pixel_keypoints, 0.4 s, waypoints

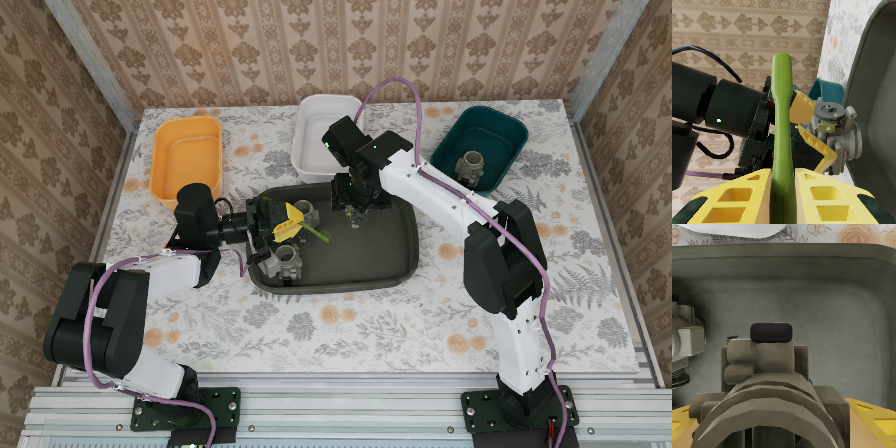R 46 -46 979, -7 22 97, 100 -2 8, 59. L -72 -8 896, 98 -14 11, -1 57 82, 12. Camera 956, -5 -50 -86

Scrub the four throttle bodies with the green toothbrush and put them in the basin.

R526438517515456521534454515 L397508502462500497461490509
